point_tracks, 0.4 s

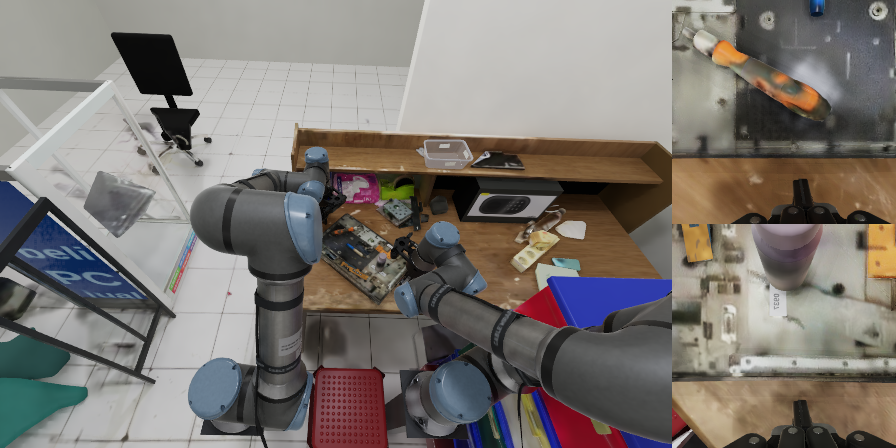R 239 201 968, -12 57 82, 66 -57 49, 0. L -45 -10 1122, 5 67 74, -66 58 -48, 1. Camera 920, 3 -62 -78
0: (417.7, 266.9, 0.870)
1: (403.9, 284.2, 0.963)
2: (407.0, 280.3, 0.973)
10: (321.9, 199.3, 1.034)
11: (322.9, 222.9, 1.118)
12: (326.4, 220.0, 1.127)

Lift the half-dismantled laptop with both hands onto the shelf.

0: (414.1, 269.9, 0.892)
1: (401.0, 286.5, 0.986)
2: (404.0, 282.6, 0.995)
10: (323.1, 205.6, 1.052)
11: (324.0, 228.3, 1.136)
12: (327.4, 225.4, 1.146)
